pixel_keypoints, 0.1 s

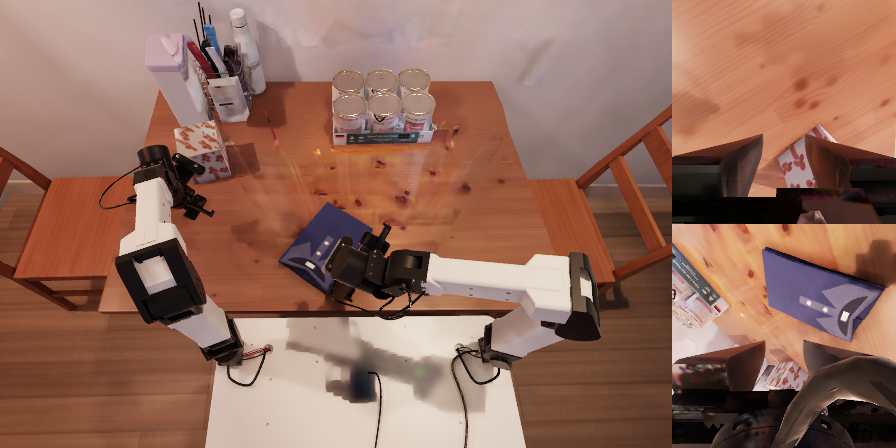R 48 60 836, -20 -23 95, -50 86 11, 35. L -372 -49 966, -13 11 99, -88 -47 -6, 36. Camera 958, -2 -48 -88

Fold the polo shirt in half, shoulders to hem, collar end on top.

R554559507542521511527556503 L338458500341462500363480500
